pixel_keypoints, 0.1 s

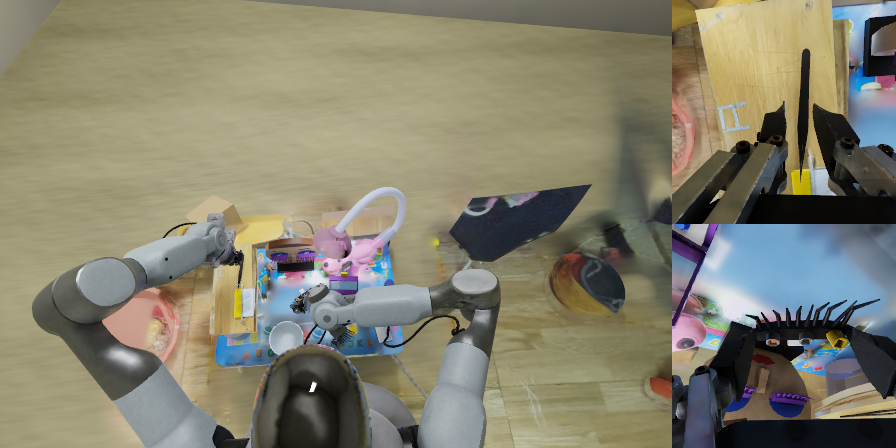R -101 232 1241, -29 6 96, -80 54 -27, 68. L -319 127 1231, 1 30 95, 100 1 -1, 21. Camera 1288, -1 -47 -88

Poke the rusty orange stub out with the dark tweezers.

R477614500478598498460617502 L392549501410561500395561501
